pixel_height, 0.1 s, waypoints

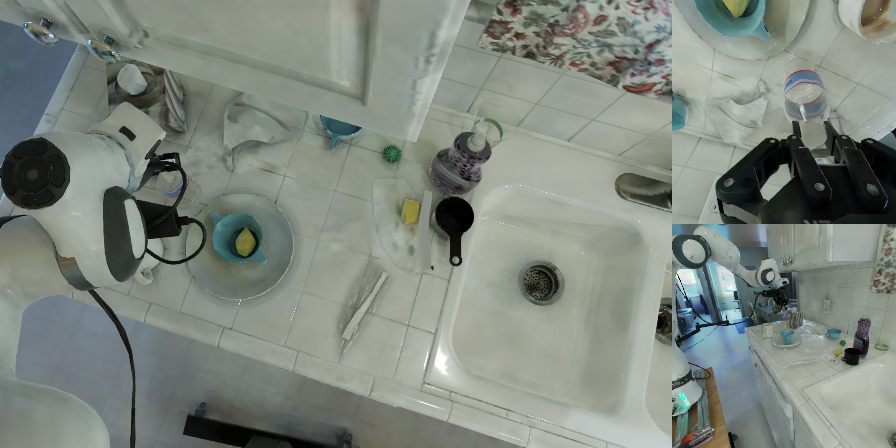R -304 763 277, -3 93 37, -99 1 -11, 31. Camera 1191, 0 97 22, 100 0 0

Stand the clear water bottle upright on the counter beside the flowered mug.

R154165428500500501470
